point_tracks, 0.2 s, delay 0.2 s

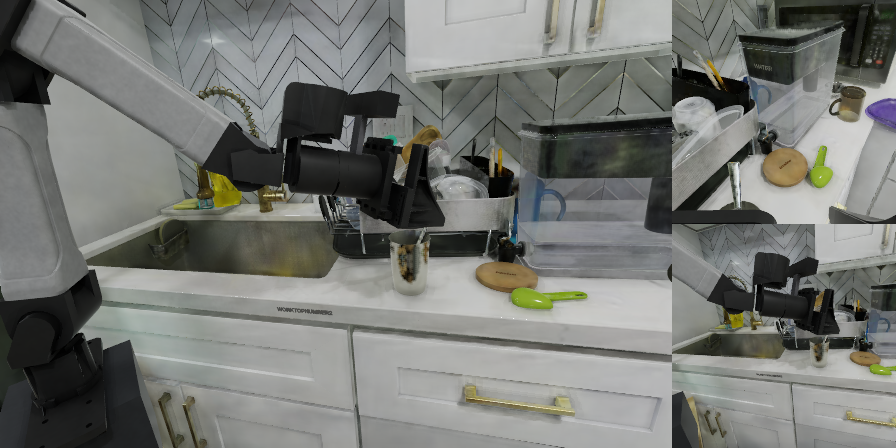R 120 -15 469, 92 4 39, 36 29 -89, 74. Camera 543, -8 -95 -32
0: (343.8, 208.7, 0.422)
1: (402.1, 205.8, 0.511)
2: (441.0, 223.3, 0.427)

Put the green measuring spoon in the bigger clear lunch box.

0: (385.7, 218.9, 0.371)
1: (424.1, 218.3, 0.478)
2: (482.5, 233.5, 0.402)
